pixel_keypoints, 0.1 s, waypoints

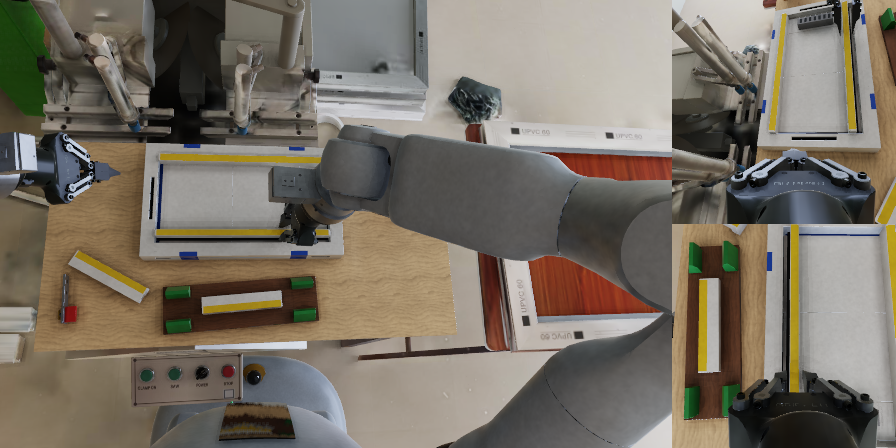R -90 14 851, -41 26 88, -4 -96 26, 19. L -329 -76 763, 33 -4 94, 7 100 1, 0. Camera 1068, 16 -27 -95

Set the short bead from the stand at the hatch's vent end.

R474479481447524484447495483 L213417500282435500281415500
